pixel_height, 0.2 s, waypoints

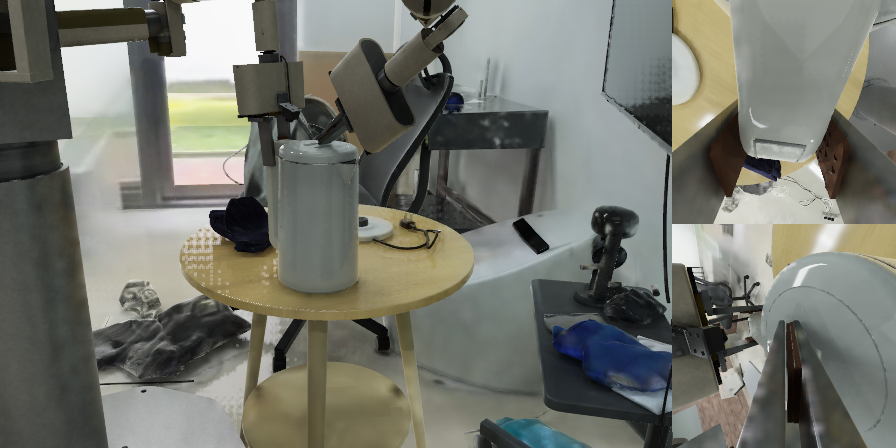R -13 181 981, -54 61 58, 41 79 -45, 0. L -105 231 1048, 7 100 -6, -60 -1 -80, 35. Camera 435, 0 32 95, 100 -1 0

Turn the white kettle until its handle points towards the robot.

R329137254499500500500 L274158204500484500498
